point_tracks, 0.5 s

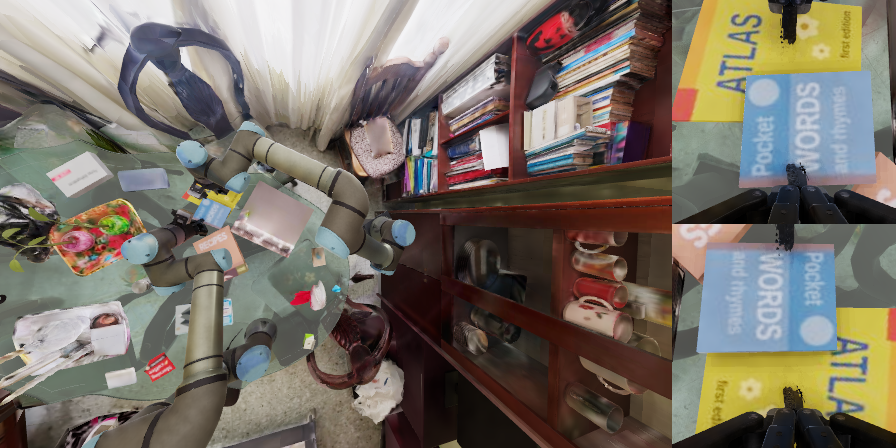R -519 -143 848, -34 20 92, -87 -45 -22, 0. L -574 -8 825, -11 -26 96, 87 43 22, 0. Camera 996, 23 4 -97
0: (210.2, 180.2, 0.737)
1: (219.5, 192.4, 0.850)
2: (215.0, 190.1, 0.845)
10: (182.9, 230.5, 0.710)
11: (203.4, 223.1, 0.827)
12: (198.6, 221.1, 0.822)

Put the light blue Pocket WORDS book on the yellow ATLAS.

0: (210.3, 183.4, 0.737)
1: (219.9, 195.2, 0.850)
2: (215.2, 193.0, 0.845)
10: (183.3, 234.6, 0.711)
11: (203.7, 226.6, 0.828)
12: (198.8, 224.6, 0.824)
